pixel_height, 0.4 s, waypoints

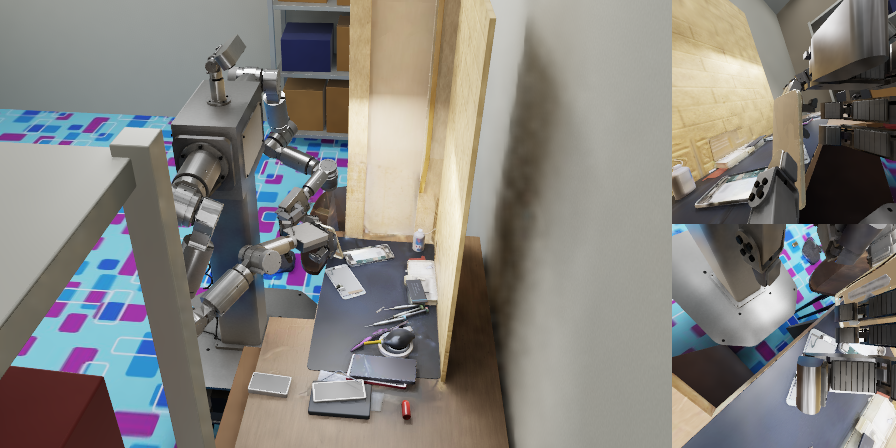R -92 1209 1590, -15 97 18, -97 -10 -24, 88, tips -60 -45 148, -86 -144 146, -63 -165 144, -6 -90 64. L -79 1201 1713, 79 15 -60, -58 -16 -80, 43, tips -58 84 128, -63 132 123, -42 160 128, -11 105 33. Camera 1291, 0 56 83, 100 0 0

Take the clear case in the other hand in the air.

R307256082500500500502t500499500i500500500m500499500 L315233092499499501502t500500500r500500499
